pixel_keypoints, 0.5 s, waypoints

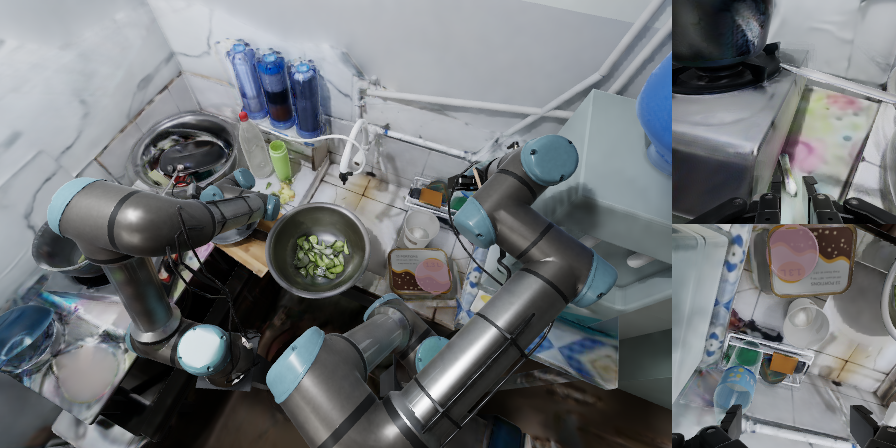R 331 -86 794, 4 3 100, -100 -6 4, 88. L -542 -23 1171, -82 39 41, -15 -86 49, 20. Camera 1077, -1 -49 -87

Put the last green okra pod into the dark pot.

R658435500660449500612445500 L364474552343493541344510536
